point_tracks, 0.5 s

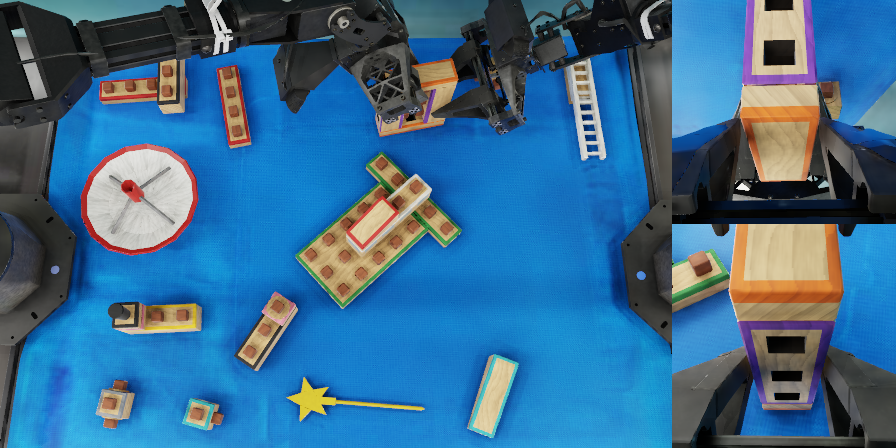R 142 -173 826, -83 32 45, -19 -93 31, 31. L 96 -182 763, 48 16 86, -20 -94 29, 43. Camera 791, -2 -30 -95
0: (522.6, 61.4, 0.772)
1: (443.0, 115.9, 0.819)
2: (434.0, 84.1, 0.834)
10: (370.8, 42.6, 0.660)
11: (405.5, 61.5, 0.772)
12: (416.8, 103.9, 0.754)

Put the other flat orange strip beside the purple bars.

0: (522.7, 61.4, 0.772)
1: (440.3, 106.0, 0.823)
2: (436.8, 93.5, 0.830)
10: (350.6, 21.3, 0.615)
11: (392.2, 43.0, 0.727)
12: (403.8, 88.9, 0.709)
